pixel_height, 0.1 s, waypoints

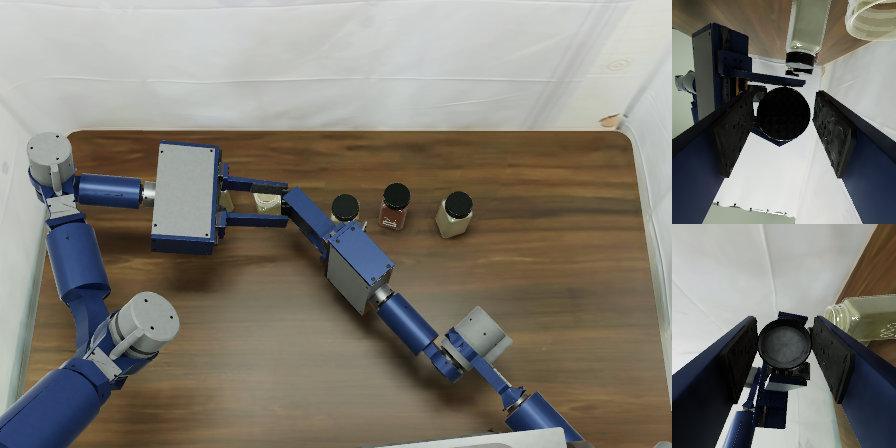R -57 1052 380, -67 1 75, -4 100 -6, 40. L -83 1054 381, 98 21 -1, -3 16 99, 45. Camera 1205, 0 95 32, 100 0 0

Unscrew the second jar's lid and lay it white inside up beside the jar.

R298207149501499494460 L276205152499501501513
